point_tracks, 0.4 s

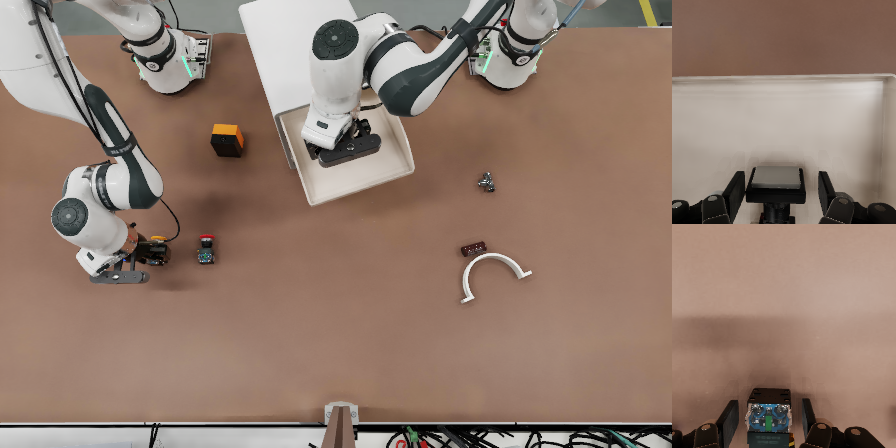R -487 95 1080, 2 32 95, -100 3 1, 57. L 4 -157 923, 1 33 94, -95 31 -9, 64. Camera 1062, -2 -34 -94
0: (132.1, 247.4, 0.966)
1: (168.8, 258.9, 1.079)
2: (140.3, 259.6, 1.080)
10: (337.3, 126.2, 0.810)
11: (320.4, 160.9, 0.919)
12: (355.2, 150.3, 0.927)

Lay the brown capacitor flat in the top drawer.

0: (130.2, 247.7, 0.968)
1: (167.1, 259.9, 1.080)
2: (138.5, 260.4, 1.081)
10: (337.1, 127.2, 0.813)
11: (320.4, 162.0, 0.921)
12: (355.0, 151.3, 0.929)
